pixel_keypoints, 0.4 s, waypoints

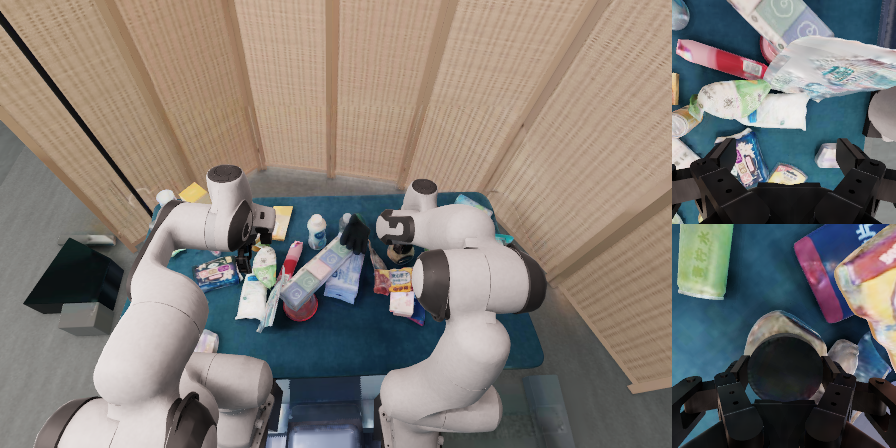R 240 72 1261, -1 54 84, -62 66 -43, 60. L -240 92 996, -3 60 80, 2 80 -60, 85. Camera 1210, 2 -54 -84

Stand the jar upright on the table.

R582482425579504428569522434 L442482498456553465442521480
